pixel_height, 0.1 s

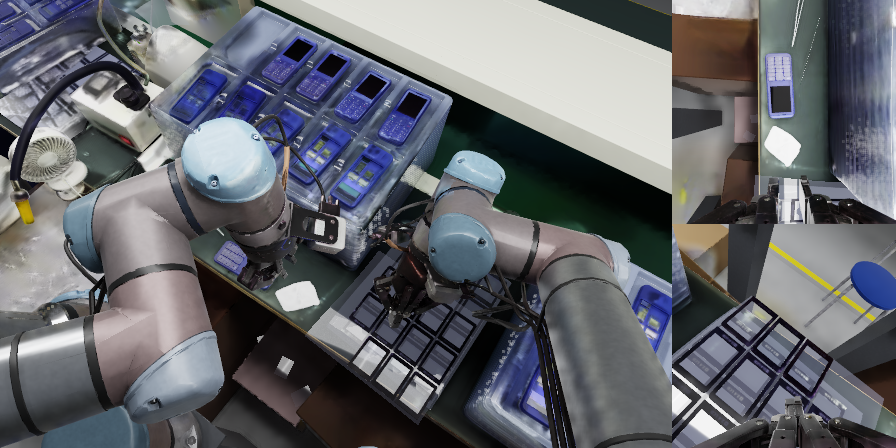R 99 777 225, -29 87 -40, -95 -30 4, 0. L -80 636 268, 7 99 8, 56 -10 82, 20. Camera 834, 0 88 47, 100 0 0

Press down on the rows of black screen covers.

R400317033484501507499 L339309185521502487501
